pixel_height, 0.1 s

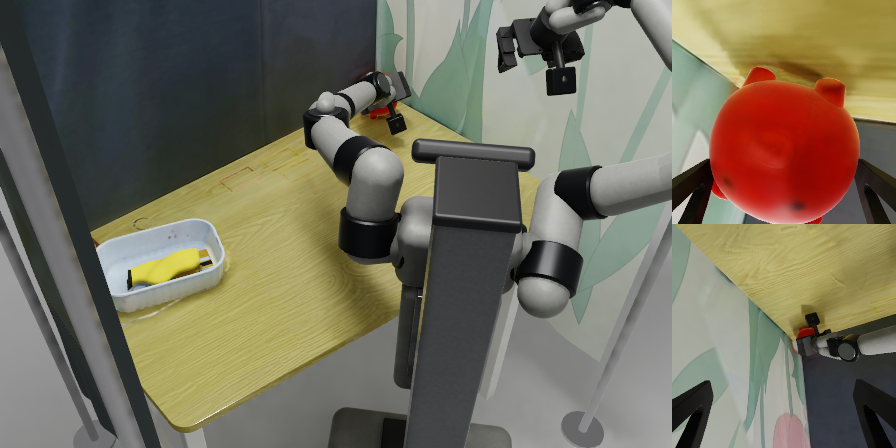R 332 591 1069, -11 87 49, -98 -1 -20, 89. L 115 951 1548, -3 63 77, -93 27 -26, 89. Base. Camera 1031, 0 67 74, 100 0 0

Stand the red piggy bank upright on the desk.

R526064440500500500500 L380097080500500500487 B500500500
